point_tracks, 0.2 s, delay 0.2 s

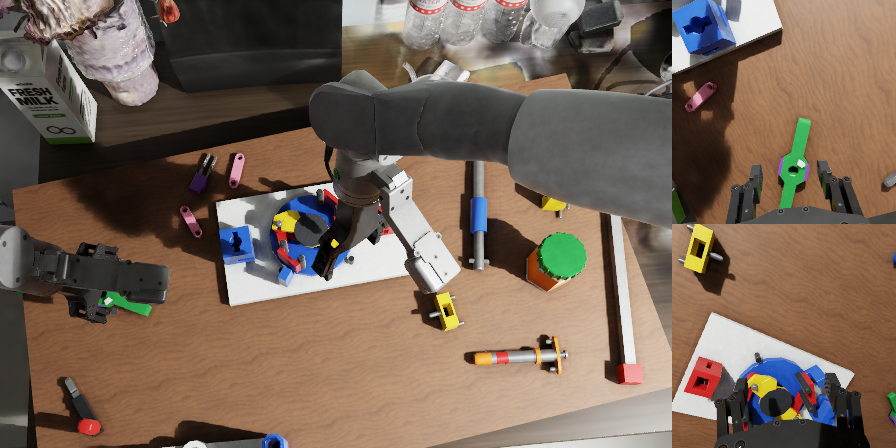R 17 36 895, -7 54 84, -74 54 -41, 72. L -285 79 922, 20 21 96, -10 98 -19, 54. Camera 1042, 0 -32 -95
0: (359.9, 198.0, 0.794)
1: (376.8, 233.1, 0.914)
2: (322.1, 274.8, 0.876)
10: (58.6, 272.9, 0.807)
11: (106.9, 315.5, 0.915)
12: (116.4, 257.6, 0.929)

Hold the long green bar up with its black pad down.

0: (420.1, 204.4, 0.782)
1: (428.6, 261.4, 0.889)
2: (356.1, 264.6, 0.867)
10: (57.4, 260.2, 0.832)
11: (77.8, 311.0, 0.936)
12: (103.8, 258.7, 0.957)
